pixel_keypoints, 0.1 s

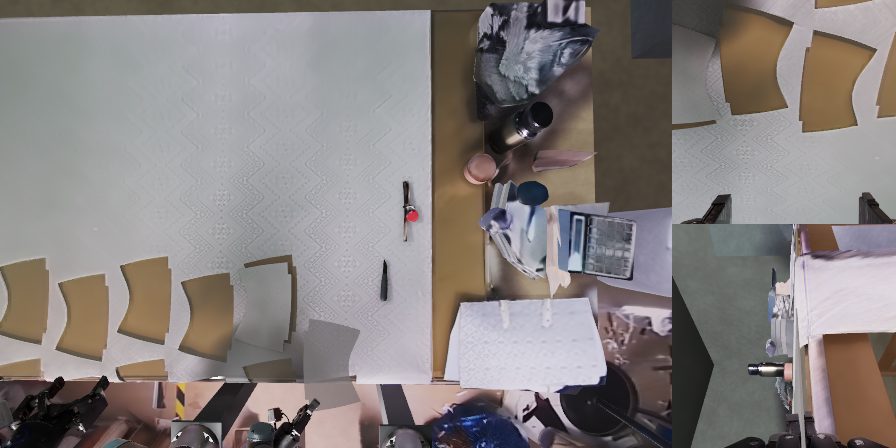R -67 567 1133, 64 -76 0, 4 3 100, 5. L -515 316 733, 3 -45 89, -100 2 4, 88. Camera 1150, -3 -3 -100

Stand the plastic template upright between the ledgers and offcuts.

R455811498479769502479765494
